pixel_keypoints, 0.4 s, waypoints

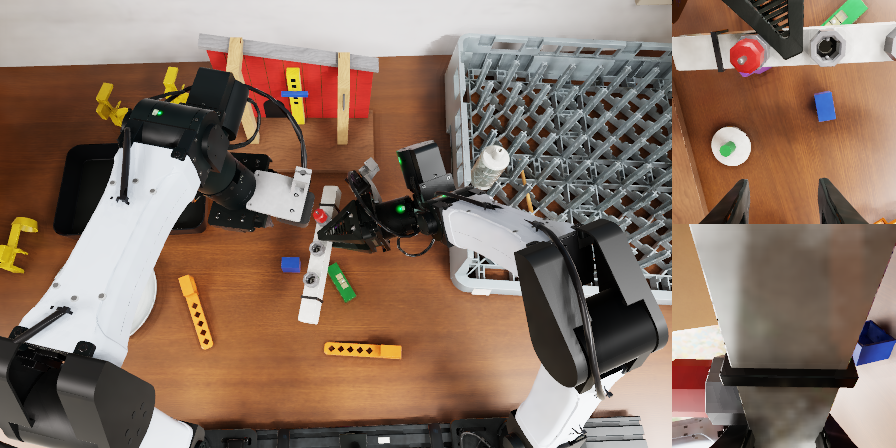R -13 21 729, -94 27 21, 30 35 88, 24. L -99 -18 659, 31 29 91, -19 95 -24, 34. Camera 792, 0 -36 -93

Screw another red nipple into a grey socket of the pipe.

R563489500488515508495524493 L277514566347550554342498553
